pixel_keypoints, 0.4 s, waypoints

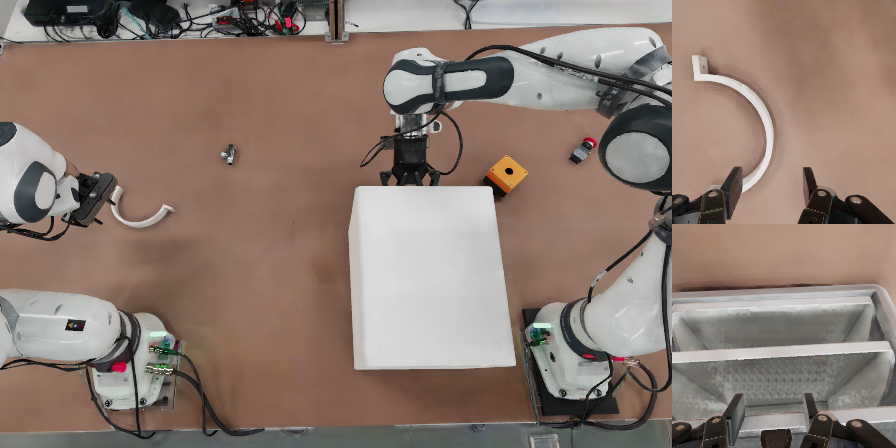R 178 -35 957, 5 95 30, 100 -4 -2, 50. L -598 -31 1024, 2 36 93, -38 86 -33, 50. Camera 1038, -2 -36 -93

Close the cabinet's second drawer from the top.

R576405492559480491591478492 L240452502261498503276467500
